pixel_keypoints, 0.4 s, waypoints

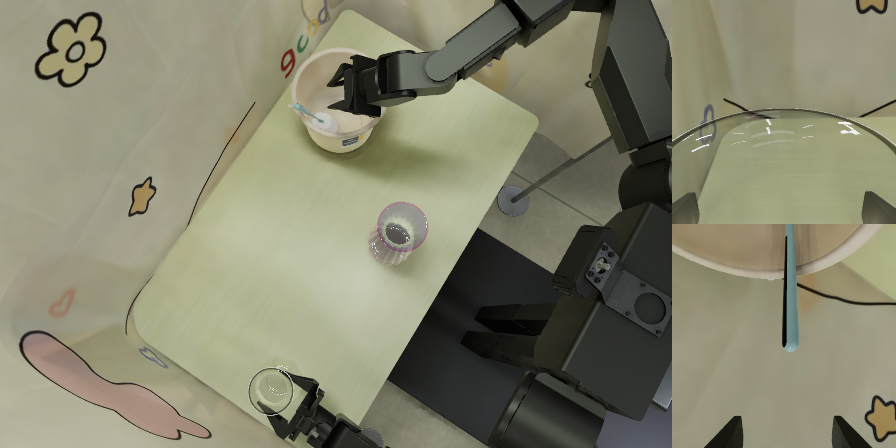R -4 -244 922, -69 0 72, 3 100 3, 39. L -126 332 971, -82 -55 11, 57 -81 16, 71. Camera 1167, 0 -19 -98

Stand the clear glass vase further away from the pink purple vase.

R545290500497284500498334500 L486797506455707509421783505
